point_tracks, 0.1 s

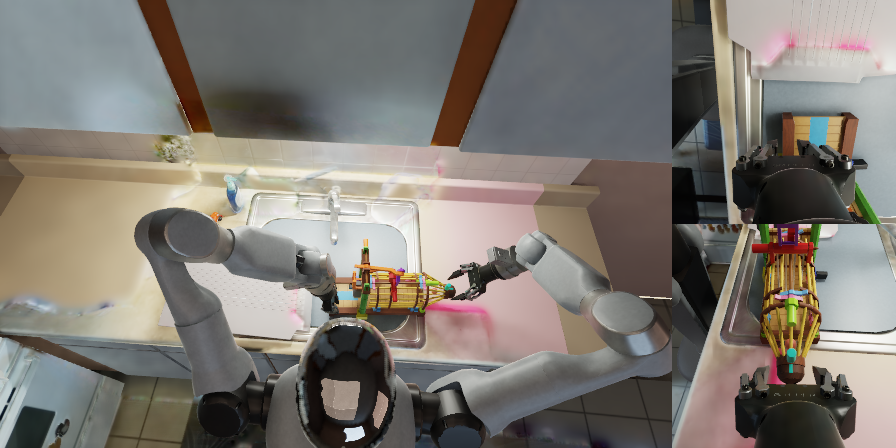R 357 201 1211, -54 44 72, 0 -85 52, 64. L 3 258 1203, 24 52 82, 0 -85 53, 30. Camera 1228, 1 -52 -85
0: (482.6, 275.5, 1.125)
1: (453.3, 301.9, 1.189)
2: (449.2, 276.4, 1.233)
10: (326.7, 293.2, 1.105)
11: (336.8, 300.1, 1.216)
12: (336.8, 315.6, 1.190)

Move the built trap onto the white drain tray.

0: (481.5, 276.0, 1.128)
1: (452.4, 302.3, 1.192)
2: (448.3, 276.8, 1.236)
10: (327.2, 293.3, 1.109)
11: (337.2, 299.8, 1.221)
12: (337.2, 315.7, 1.194)
